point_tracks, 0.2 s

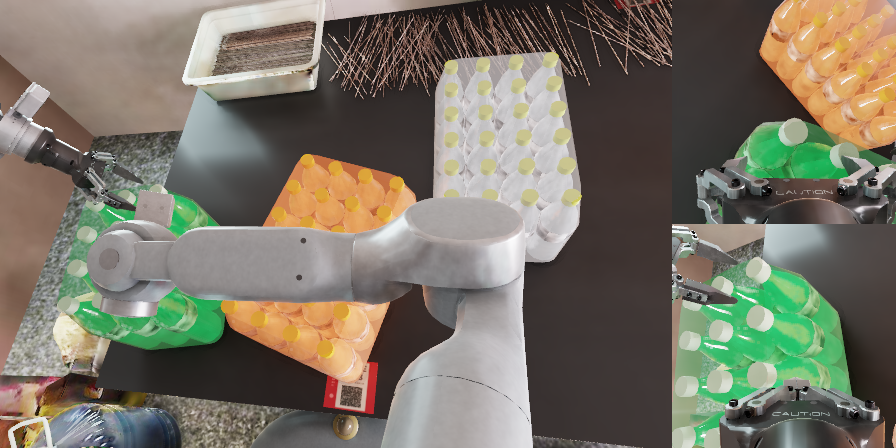R -309 71 729, -28 10 95, 95 17 26, 0. L -390 -56 798, 68 44 59, 28 59 -75, 101. Camera 858, -21 -45 -87
0: (157.3, 262.1, 0.614)
1: (161.0, 262.0, 0.726)
2: (172.6, 263.6, 0.731)
10: (77.2, 164.7, 0.726)
11: (138.0, 213.4, 0.752)
12: (143.4, 180.7, 0.843)

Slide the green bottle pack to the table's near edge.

0: (155.0, 269.3, 0.613)
1: (156.7, 268.5, 0.723)
2: (168.4, 269.9, 0.729)
10: (77.5, 173.5, 0.723)
11: (136.3, 223.7, 0.743)
12: (144.3, 191.2, 0.838)
